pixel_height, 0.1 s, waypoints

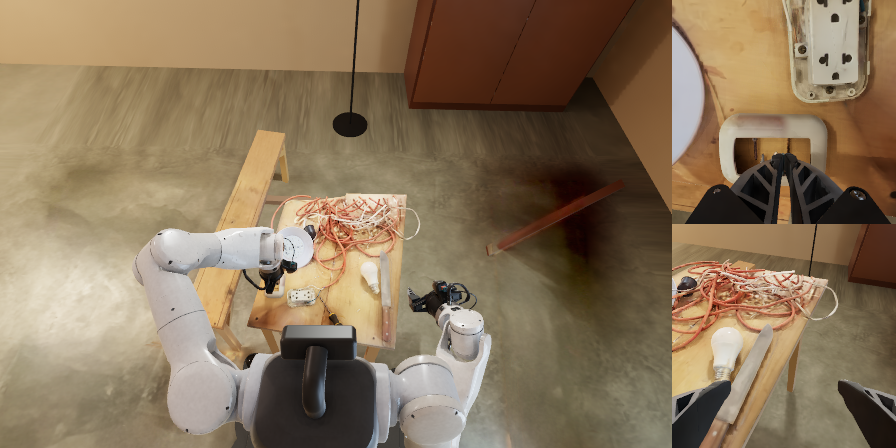R 283 1056 462, -21 60 77, 96 -1 27, 82. L -186 1177 533, 0 100 0, -1 0 -100, 2. Camera 1222, 2 84 55, 100 -2 0

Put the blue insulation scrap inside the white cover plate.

L275282045500500500498
